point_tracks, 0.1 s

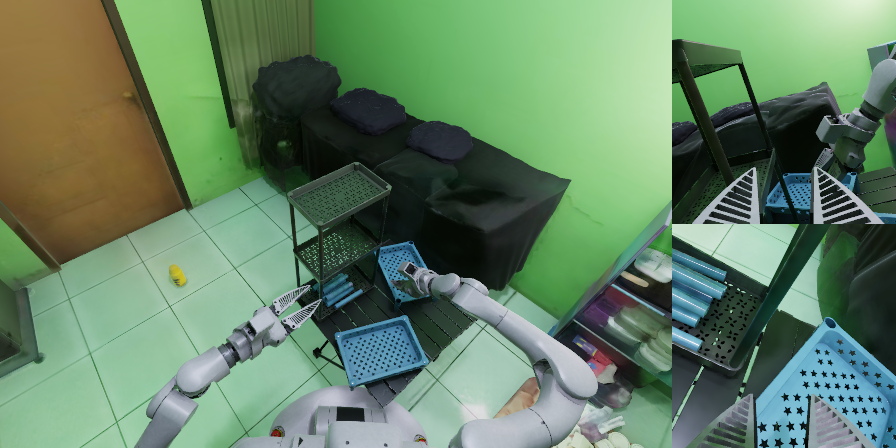R 230 200 1284, -32 4 95, 58 -78 23, 39. L -69 198 929, 72 -42 56, 64 71 -29, 40. Camera 1187, 2 -70 -72
0: (414.3, 280.9, 1.171)
1: (392.8, 283.7, 1.278)
2: (401.3, 270.8, 1.291)
10: (274.8, 322.0, 0.862)
11: (317.6, 305.2, 0.921)
12: (304.1, 288.3, 0.938)

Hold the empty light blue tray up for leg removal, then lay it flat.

0: (417.3, 278.6, 1.175)
1: (395.2, 280.6, 1.282)
2: (405.2, 268.5, 1.296)
10: (274.8, 322.0, 0.862)
11: (317.8, 305.4, 0.920)
12: (303.9, 288.0, 0.938)
